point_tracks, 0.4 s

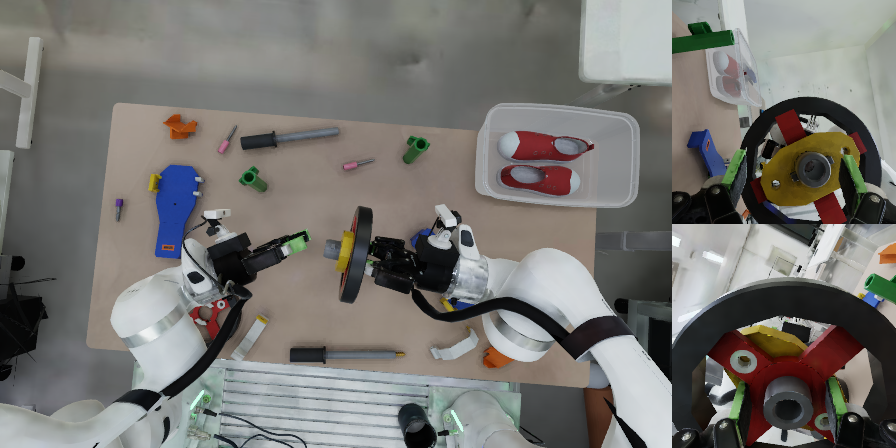R 32 53 593, -98 -20 -2, 7 -42 90, 58. L -55 26 613, 92 -37 -8, -3 13 -99, 71. Camera 819, 0 -5 -100
0: (420.6, 267.7, 0.596)
1: (353.8, 266.0, 0.558)
2: (354.7, 243.4, 0.629)
10: (246.0, 262.4, 0.622)
11: (302.2, 243.1, 0.567)
12: (308.5, 234.3, 0.658)

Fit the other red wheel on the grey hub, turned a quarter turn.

0: (422.1, 268.0, 0.606)
1: (355.4, 270.0, 0.592)
2: (355.8, 254.1, 0.621)
10: (246.1, 262.5, 0.623)
11: (302.2, 243.1, 0.567)
12: (308.5, 234.3, 0.658)
